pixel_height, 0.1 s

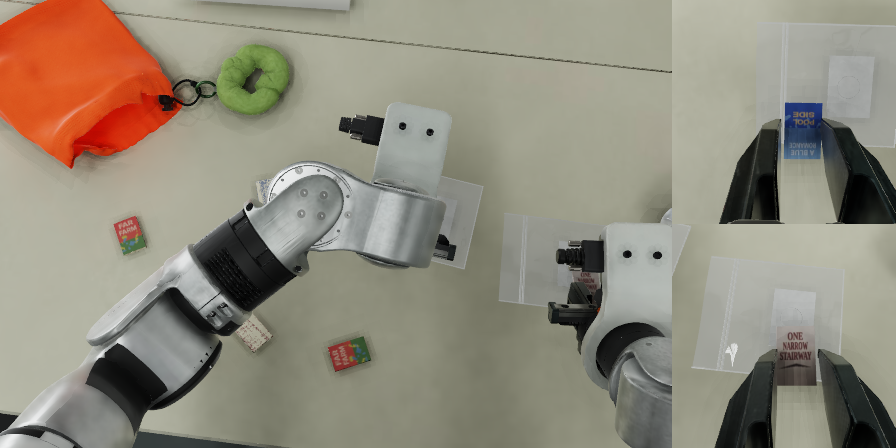R 210 652 196, 1 74 67, 100 0 -1, 20. L 53 651 263, 8 91 40, 97 2 -24, 20. Camera 689, 0 93 36, 100 0 0

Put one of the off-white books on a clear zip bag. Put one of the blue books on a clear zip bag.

R598290035501507501488 L402216036502500500488
